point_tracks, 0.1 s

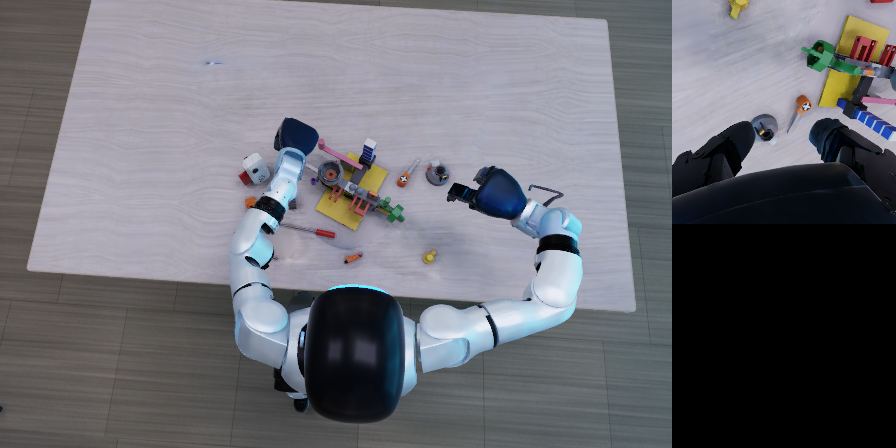R 262 -51 840, -33 1 94, -89 -32 -31, 43, tips -19 63 129, -18 115 127, -51 51 53. L -98 -175 976, -29 10 95, 50 -83 24, 13, tips 1 72 125, 2 92 129, 43 43 56. Camera 996, 0 -23 -97
0: (503.1, 195.2, 0.727)
1: (473.5, 204.8, 0.850)
2: (449.4, 194.5, 0.830)
3: (-0.019, 0.063, 0.129)
4: (-0.018, 0.115, 0.127)
5: (-0.051, 0.051, 0.053)
10: (306.8, 136.8, 0.862)
11: (299.3, 146.4, 0.980)
12: (292.2, 157.2, 0.973)
13: (0.001, 0.072, 0.125)
14: (0.002, 0.092, 0.129)
15: (0.043, 0.043, 0.056)

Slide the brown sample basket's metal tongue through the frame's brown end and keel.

0: (503.1, 195.3, 0.727)
1: (474.8, 205.4, 0.851)
2: (448.1, 193.9, 0.829)
3: (-0.019, 0.064, 0.129)
4: (-0.018, 0.114, 0.127)
10: (305.1, 135.1, 0.863)
11: (297.2, 147.4, 0.980)
12: (292.8, 153.8, 0.975)
